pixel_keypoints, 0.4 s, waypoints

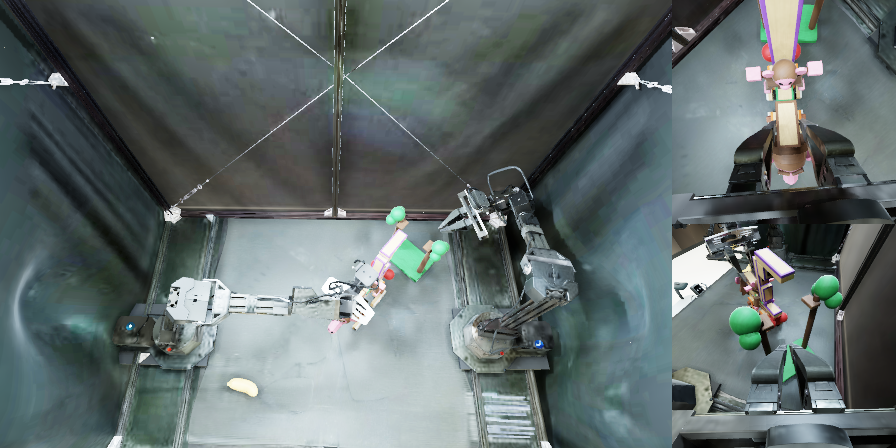R 319 13 1139, -88 40 25, -27 -86 43, 2. L 55 209 1094, 30 5 95, 76 59 -27, 30. Camera 1241, 2 -45 -89

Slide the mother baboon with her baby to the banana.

R645482500609514498604500501 L457686443479677450474670443
